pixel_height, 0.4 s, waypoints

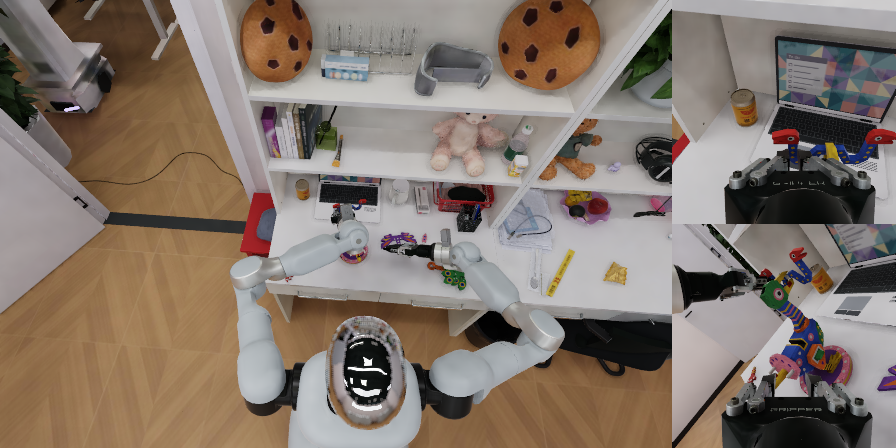R 191 1272 618, -88 38 29, 48 66 58, 35. L 0 1230 766, -16 64 75, 98 1 20, 11. Camera 1442, -1 87 49, 100 1 0

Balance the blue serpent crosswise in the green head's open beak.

R387247170500500500501 L339213210500500500489
